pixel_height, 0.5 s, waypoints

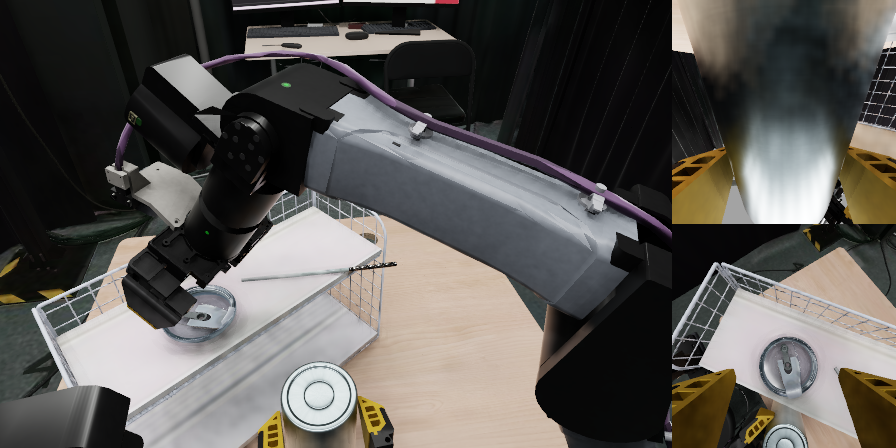R -159 312 328, -52 82 23, 41 0 91, 93. L -20 468 255, -19 3 98, -98 1 -19, 86. Camera 595, 0 60 80, 100 1 0

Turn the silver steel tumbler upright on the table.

L321411133503500475474
